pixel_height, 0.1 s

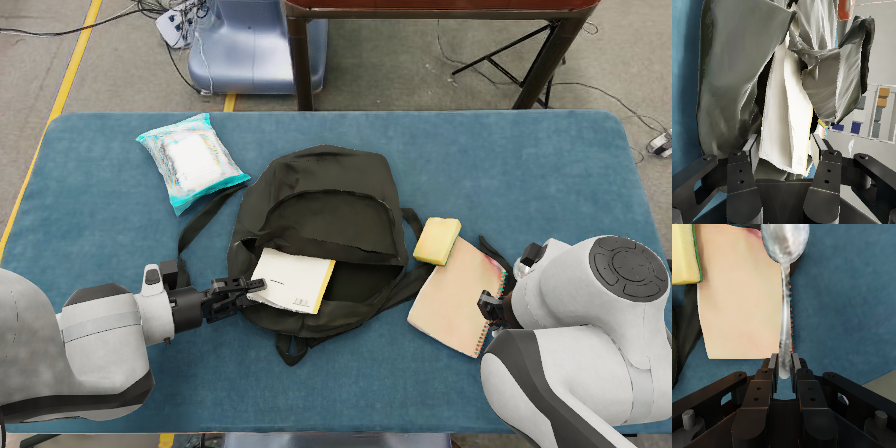R 266 707 116, 0 100 0, 86 0 -51, 12. L -164 786 193, 85 41 34, 34 -91 24, 48. Camera 851, -1 92 39, 100 1 0

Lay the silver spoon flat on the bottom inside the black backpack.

R503326144500500500488 L252294062500500500476
